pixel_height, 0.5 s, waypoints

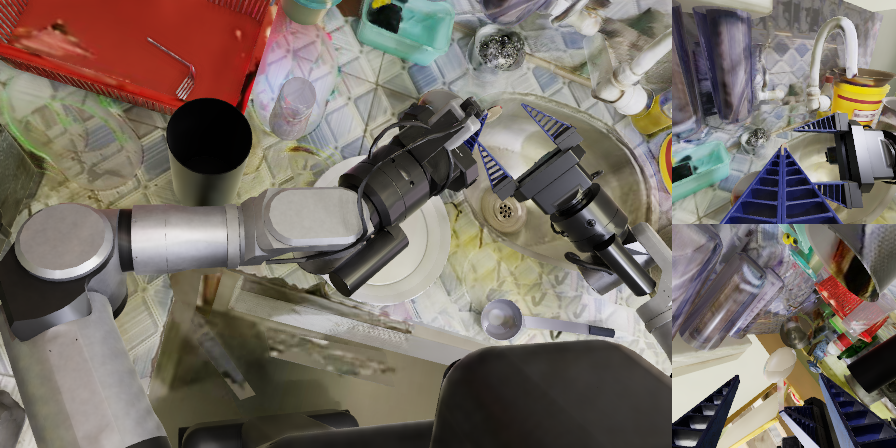R 431 645 350, -72 -6 69, -52 70 -48, 81. L 355 578 325, 77 2 64, 64 -5 -77, 2. Camera 842, 25 93 26, 97 -26 0

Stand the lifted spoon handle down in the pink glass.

R498122197500499500474 L482116264500500500498
